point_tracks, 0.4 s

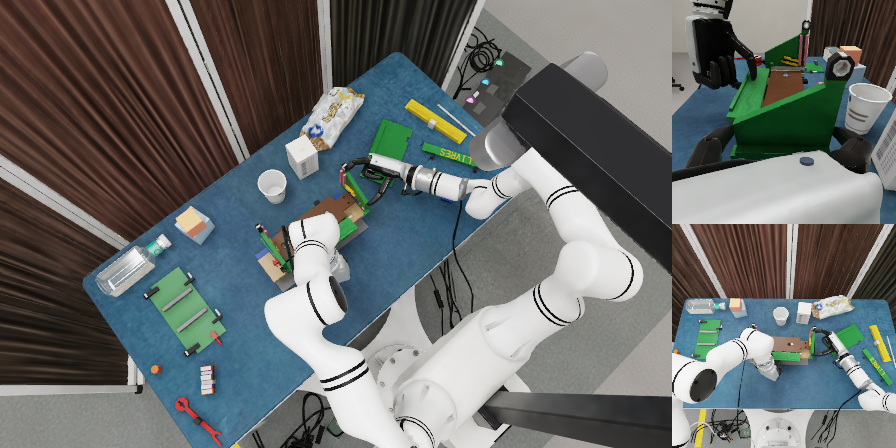R 54 -93 1176, -76 65 1, -63 -74 25, 94, tips -7 47 130, -8 156 136, -15 88 81, -33 87 76, -52 92 73. L -51 69 1151, -35 -51 78, 30 73 61, 6, tips -7 85 133, -5 117 141, 6 89 89, 23 90 84, 42 97 82. Camera 1201, 0 -33 -94
0: (393.1, 157.0, 1.175)
1: (371.8, 203.9, 1.162)
2: (343.1, 171.8, 1.190)
3: (-0.007, 0.047, 0.130)
4: (-0.008, 0.156, 0.136)
5: (-0.015, 0.088, 0.081)
6: (-0.033, 0.087, 0.076)
7: (-0.052, 0.092, 0.073)
10: (331.9, 281.1, 1.056)
11: (317.3, 255.3, 1.159)
12: (313.8, 248.0, 1.143)
13: (-0.007, 0.085, 0.133)
14: (-0.005, 0.117, 0.141)
15: (0.006, 0.089, 0.089)
16: (0.023, 0.090, 0.084)
17: (0.042, 0.097, 0.082)

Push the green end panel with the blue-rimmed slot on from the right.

0: (390.3, 158.5, 1.172)
1: (363.2, 199.1, 1.164)
2: (345.9, 179.7, 1.181)
10: (331.9, 281.1, 1.057)
11: (316.9, 254.5, 1.157)
12: (314.3, 248.9, 1.145)
14: (-0.005, 0.116, 0.141)
